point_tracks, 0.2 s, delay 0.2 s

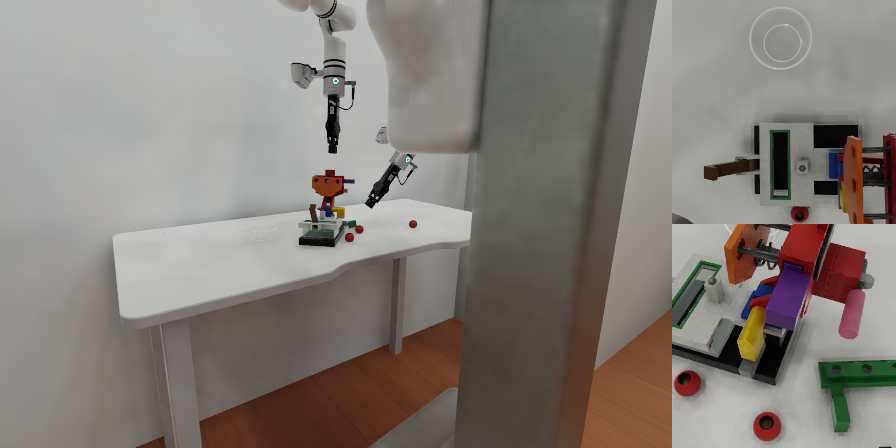R 106 -64 1076, -56 82 11, -15 -24 96, 21. L -9 -199 931, -2 99 15, 19 -14 97, 10. Camera 273, 0 -97 -24
0: (392.8, 170.8, 1.062)
1: (371.9, 204.4, 1.057)
2: (368.7, 202.1, 1.096)
10: (333.7, 103.1, 0.914)
11: (333.8, 150.1, 0.946)
12: (331.6, 149.4, 0.917)

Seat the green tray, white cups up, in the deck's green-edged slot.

0: (386.5, 177.2, 1.063)
1: (365.7, 210.9, 1.056)
2: (362.6, 208.2, 1.096)
10: (333.7, 103.1, 0.913)
11: (333.7, 150.1, 0.945)
12: (331.6, 149.4, 0.917)
